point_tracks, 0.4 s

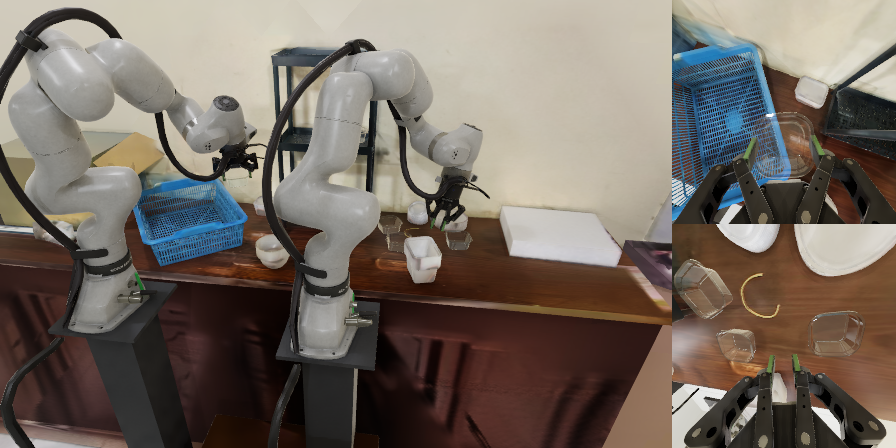R 345 5 1446, -22 88 42, 97 25 -2, 32. L -340 -162 1465, -11 50 86, 97 -14 21, 83. Camera 799, 0 -87 -49
0: (449.0, 193.5, 1.396)
1: (430.0, 223.7, 1.447)
2: (444.8, 227.4, 1.446)
10: (234.1, 154.6, 1.362)
11: (252.4, 175.2, 1.476)
12: (222.0, 178.7, 1.454)

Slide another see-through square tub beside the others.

0: (484.9, 197.7, 1.403)
1: (463.0, 225.3, 1.466)
2: (478.7, 228.6, 1.471)
10: (263.6, 137.8, 1.304)
11: (278.6, 160.7, 1.411)
12: (259.4, 160.9, 1.410)
